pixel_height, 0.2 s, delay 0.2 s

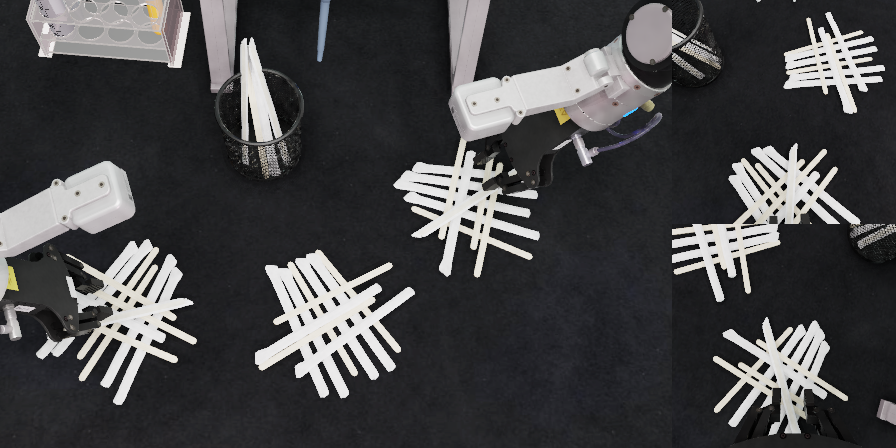R 171 789 384, -45 89 -5, -32 -12 94, 22. L -215 790 244, 42 89 16, 34 1 -94, 22. Camera 855, 2 93 38, 100 -2 0

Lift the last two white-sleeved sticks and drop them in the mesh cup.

R486173060501486483501 L103302059495506515501
